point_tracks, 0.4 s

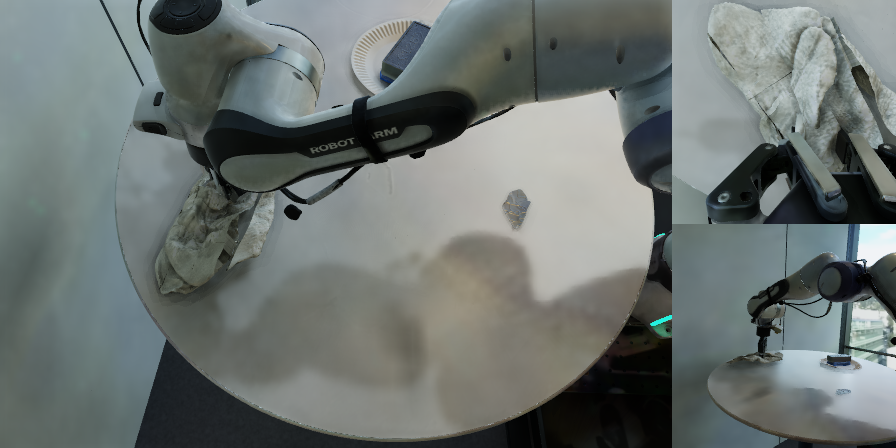R -177 -59 766, -10 42 90, 64 72 -27, 37. Camera 697, 0 -45 -89
0: (215.5, 143.5, 0.658)
1: (214.8, 174.3, 0.774)
2: (235.4, 199.4, 0.759)

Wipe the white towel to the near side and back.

0: (215.2, 143.2, 0.654)
1: (221.1, 182.6, 0.765)
2: (228.5, 191.5, 0.759)
